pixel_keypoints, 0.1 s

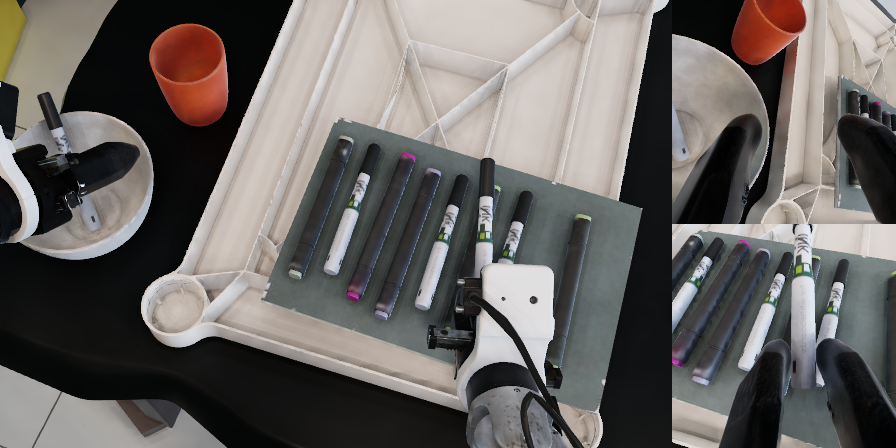R 118 62 663, 3 -50 86, 100 9 2, 13. L -191 -52 673, 48 -36 80, 83 -11 -55, 41. Camera 733, 0 -43 -90

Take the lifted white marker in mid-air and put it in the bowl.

R621770508573586483598582485 L183539493348451445307456473
